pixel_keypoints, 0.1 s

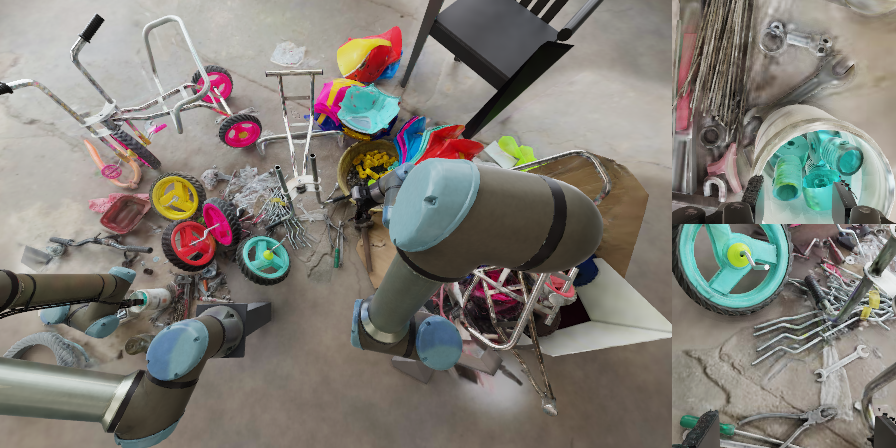R 50 -58 939, -54 27 80, -14 -96 23, 87. L -888 349 1055, -1 23 97, -99 14 -4, 43. Camera 1290, 1 -23 -97

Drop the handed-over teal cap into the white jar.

R532462500515500499511457502 L267620461285619465302615466
